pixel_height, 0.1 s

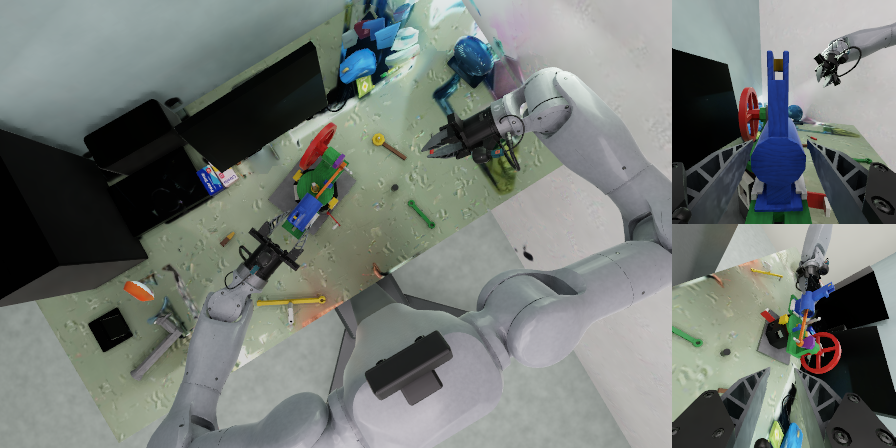R 205 904 197, -78 57 -25, -63 -71 33, 24. L -85 983 52, 62 0 78, 78 0 -62, 56. Camera 1154, 0 100 4, 100 0 0

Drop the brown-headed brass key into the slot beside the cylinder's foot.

R429152250500500500500 L289232169500499500501
